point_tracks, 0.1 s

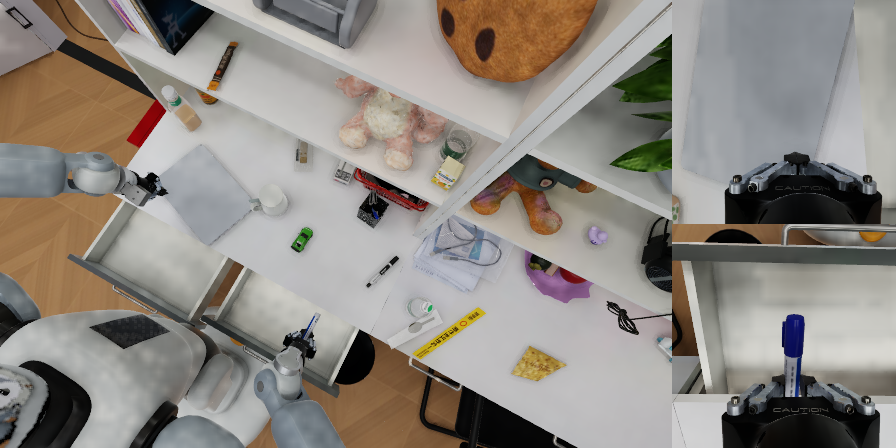R -82 323 1077, 16 -9 98, -89 -44 10, 18. L -539 -100 1147, 9 5 99, -55 83 1, 0. Camera 1167, 0 -24 -97
0: (298.0, 349.3, 0.959)
1: (314.0, 335.0, 1.075)
2: (302.9, 329.0, 1.079)
10: (142.9, 186.7, 1.027)
11: (164.8, 195.2, 1.147)
12: (168.3, 190.0, 1.147)

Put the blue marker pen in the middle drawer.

0: (297.8, 355.6, 0.982)
1: (310.9, 340.2, 1.100)
2: (305.1, 337.1, 1.102)
10: (142.8, 186.6, 1.027)
11: (164.8, 195.2, 1.147)
12: (168.2, 189.9, 1.147)
